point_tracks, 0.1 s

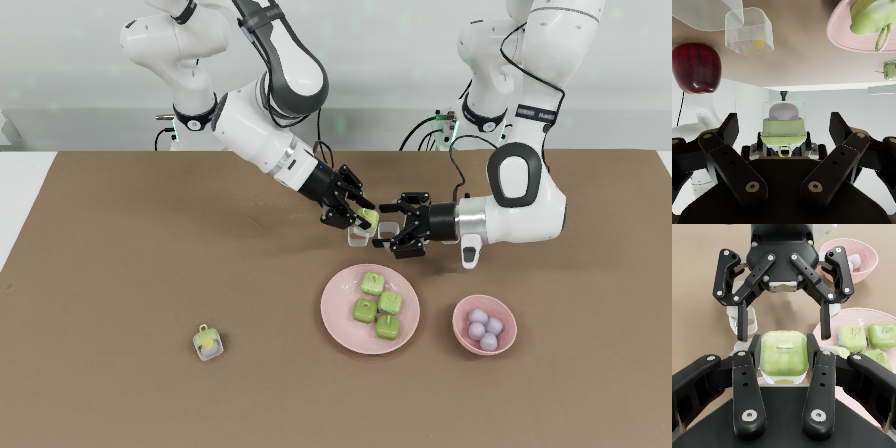R 61 -17 930, 77 51 39, -22 78 -58, 45. L 82 3 949, -92 5 39, -21 77 -60, 88. Camera 880, 2 -59 -81
0: (319.8, 183.1, 0.883)
1: (369.7, 203.3, 0.949)
2: (363.7, 228.5, 0.911)
10: (435.1, 222.4, 0.902)
11: (371.8, 246.7, 0.916)
12: (380.2, 205.8, 0.981)

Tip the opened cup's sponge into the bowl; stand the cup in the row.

0: (326.0, 184.9, 0.877)
1: (375.7, 209.0, 0.933)
2: (372.4, 224.5, 0.910)
10: (434.5, 225.3, 0.900)
11: (371.4, 249.9, 0.919)
12: (380.4, 208.4, 0.982)
